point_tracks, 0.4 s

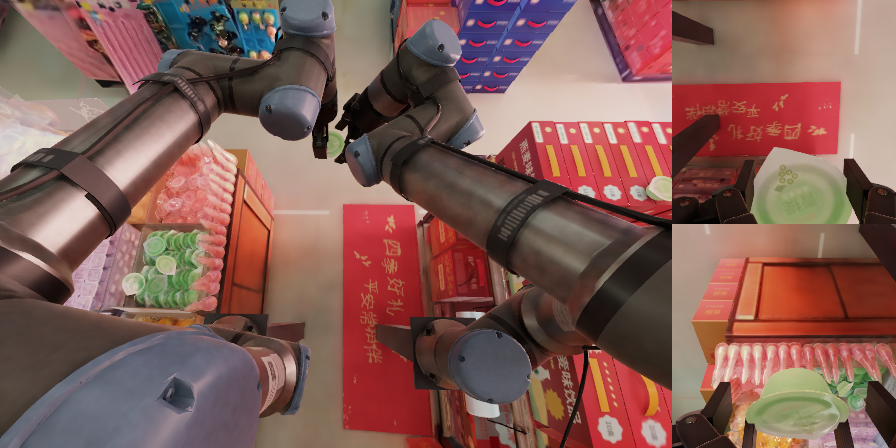R 4 -189 681, -49 27 83, -1 95 -31, 87. L -32 -191 678, 2 31 95, 1 -95 31, 61. Camera 1017, -2 -32 -95
0: (366.5, 116.2, 0.581)
1: (338.0, 126.8, 0.698)
2: (337.7, 165.1, 0.664)
10: (319.0, 109.5, 0.564)
11: (323.2, 130.0, 0.690)
12: (322.3, 159.1, 0.665)

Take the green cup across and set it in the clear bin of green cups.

0: (368.7, 106.0, 0.554)
1: (338.8, 118.7, 0.671)
2: (338.4, 158.3, 0.637)
10: (318.6, 103.6, 0.549)
11: (323.0, 128.4, 0.673)
12: (322.2, 152.4, 0.652)
